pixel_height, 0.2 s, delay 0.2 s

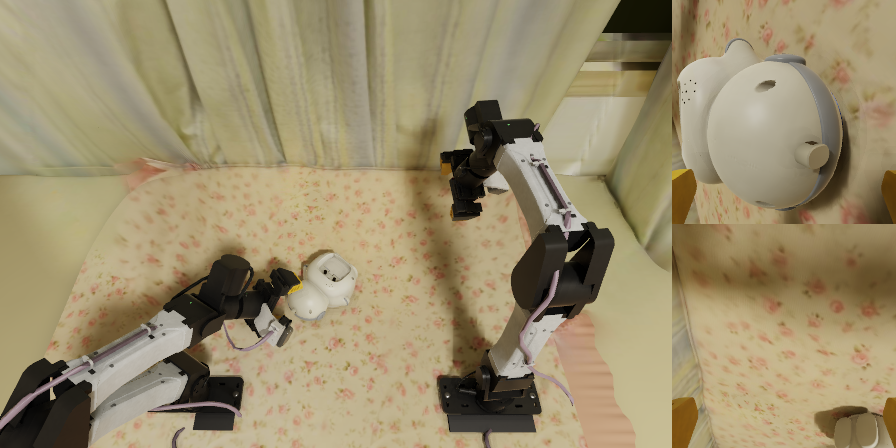R 252 679 559, -16 95 28, 10 30 -95, 93. L -116 810 349, 70 65 30, -46 73 -50, 94. Camera 877, -1 82 57, 100 1 0

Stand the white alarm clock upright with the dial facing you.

R452190203503500500501 L289304067500501499501
